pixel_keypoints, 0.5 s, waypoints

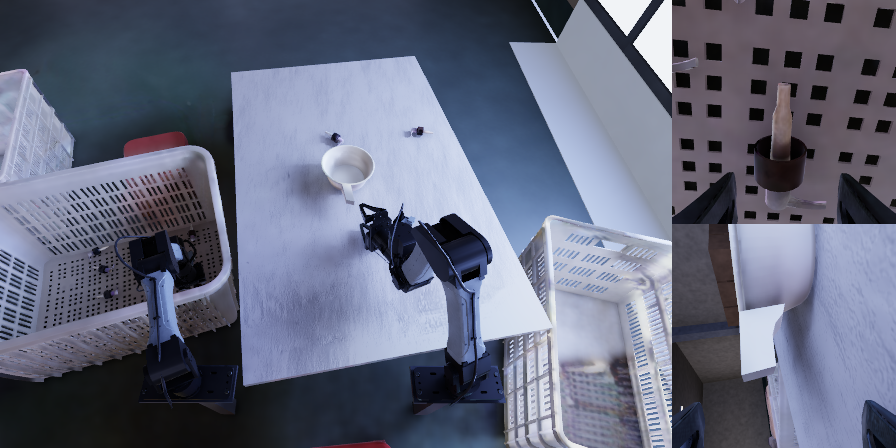R 80 -20 1056, -48 -62 62, 5 69 72, 77. L -526 222 1379, -3 48 87, 92 -33 21, 51. Camera 1344, 2 -55 -83

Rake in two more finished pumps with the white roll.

R550529500527470497527502494 L353583505374596504352608502
